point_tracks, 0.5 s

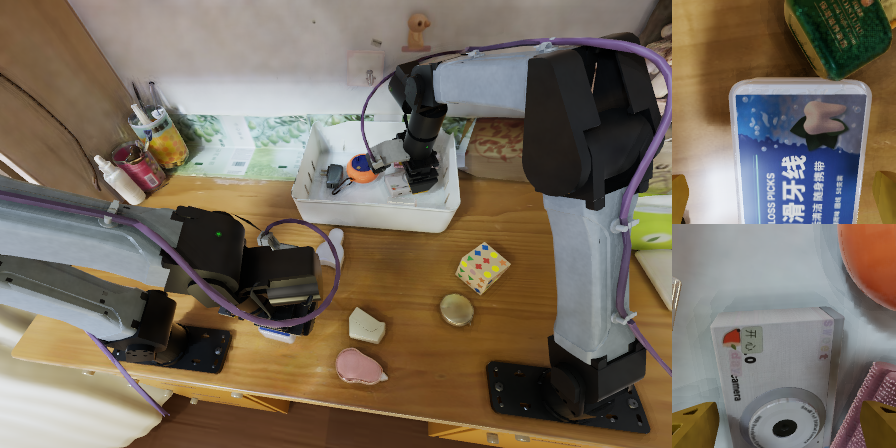R 161 -110 693, 0 47 88, -24 -86 46, 68. L -101 145 528, 10 42 90, 97 17 -18, 90. Camera 543, -8 -59 -81
0: (421.4, 135.3, 0.587)
1: (415.5, 190.3, 0.673)
2: (401.8, 159.1, 0.713)
10: (252.3, 294.9, 0.419)
11: (307.5, 317.0, 0.518)
12: (246.8, 302.9, 0.538)

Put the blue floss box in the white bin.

0: (440.4, 111.4, 0.508)
1: (427.3, 178.0, 0.592)
2: (417.7, 142.6, 0.634)
10: (261.5, 296.2, 0.437)
11: (315.4, 317.1, 0.534)
12: (256.7, 303.5, 0.557)
